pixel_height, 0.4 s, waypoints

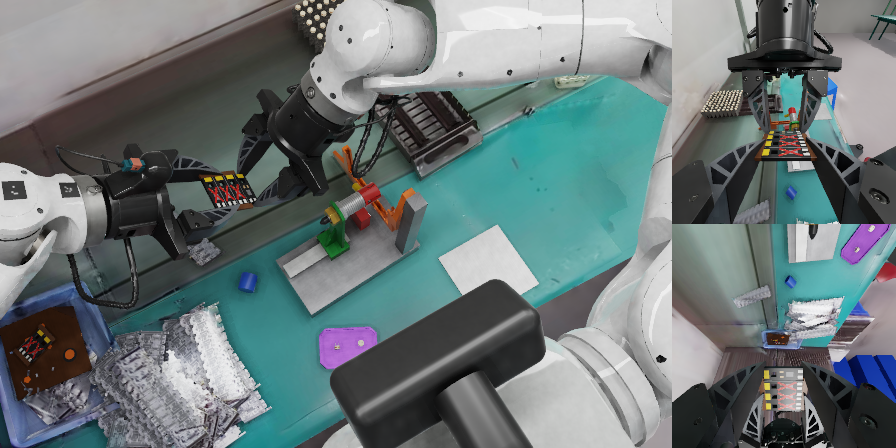R -106 766 345, -59 74 -32, 48 0 -88, 43. L -139 752 327, 71 59 38, 48 0 -88, 56. Camera 1071, 0 93 36, 100 0 0

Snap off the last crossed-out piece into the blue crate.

R253185301488500520487 L219198311513499475483
